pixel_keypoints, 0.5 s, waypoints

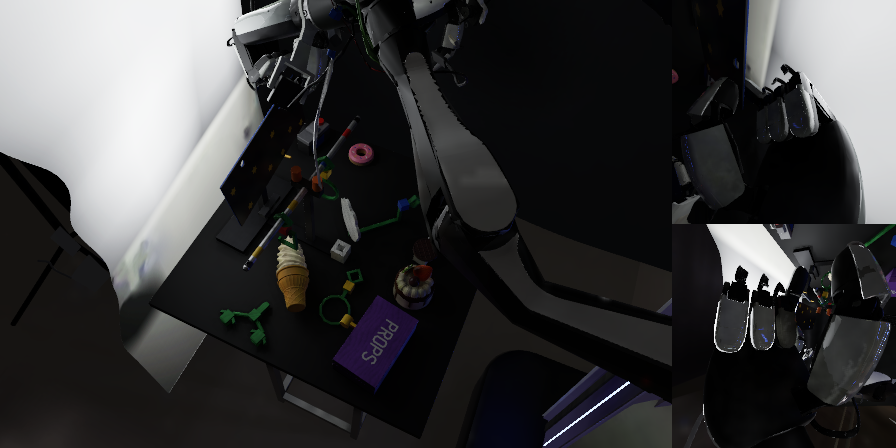R 145 -282 930, -12 91 39, 98 17 -10, 31, tips 36 99 71, 38 44 76, 22 74 7, 37 72 -7, 50 71 -23. L -71 -193 798, 11 48 87, -90 -31 29, 3, tips 26 -84 73, 25 -54 75, 19 -76 9, 34 -74 0, 49 -77 -18. Camera 832, 0 -54 -84

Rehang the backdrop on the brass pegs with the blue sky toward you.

R596149500568255500600261500t500499500i500500500 L402205387431294410443293411t500500500i500500500
